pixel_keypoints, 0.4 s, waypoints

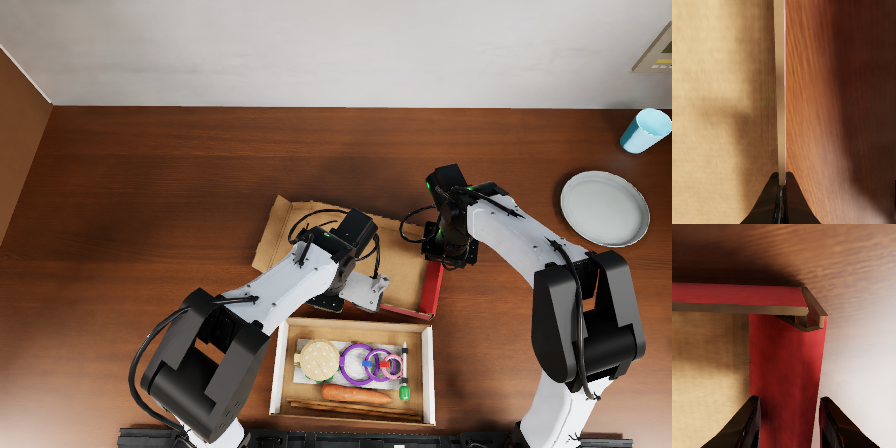R 213 69 886, 1 40 92, 97 21 -10, 30. L -12 129 850, -1 34 94, -26 91 -33, 3. Camera 868, -1 -42 -91

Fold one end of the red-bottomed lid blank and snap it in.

R616519506592550504613556504 L493578502493604504495592501
